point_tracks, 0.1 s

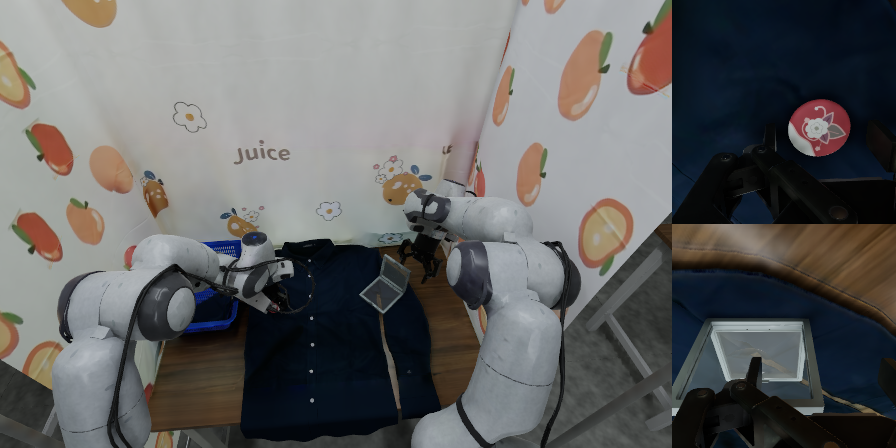R 253 173 1194, -29 86 42, 70 49 -52, 88. L -213 276 1217, 4 70 71, -86 -34 38, 70. Camera 1069, -3 -70 -71
0: (425.5, 245.6, 1.144)
1: (398.6, 266.5, 1.222)
2: (424.7, 284.7, 1.166)
10: (267.8, 284.5, 1.131)
11: (263.5, 299.1, 1.234)
12: (284.5, 310.5, 1.200)

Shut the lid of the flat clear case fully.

0: (425.6, 245.7, 1.144)
1: (398.6, 266.6, 1.223)
2: (424.8, 284.8, 1.167)
10: (266.4, 278.8, 1.110)
11: (262.2, 294.1, 1.213)
12: (283.5, 305.5, 1.179)
